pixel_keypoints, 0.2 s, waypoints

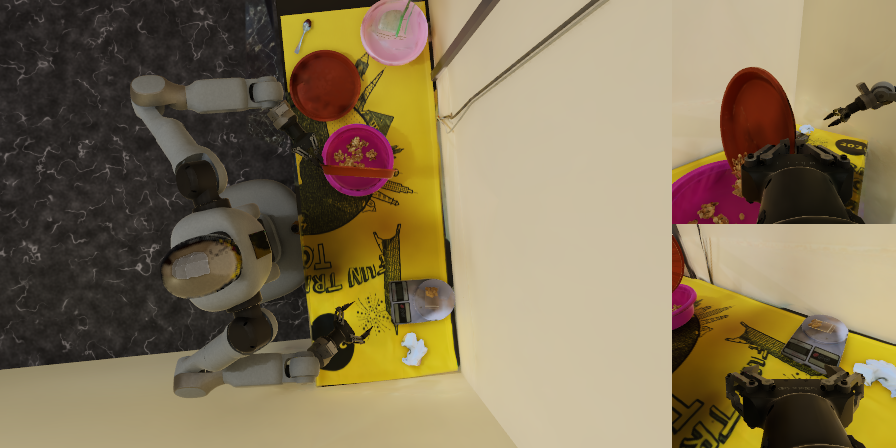R 95 304 1874, 67 -47 58, 58 82 0, 102. L -39 -178 1769, 61 78 13, -78 62 -5, 9. Camera 1994, 0 3 -100

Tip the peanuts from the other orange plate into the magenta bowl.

L466358504486405496491399498
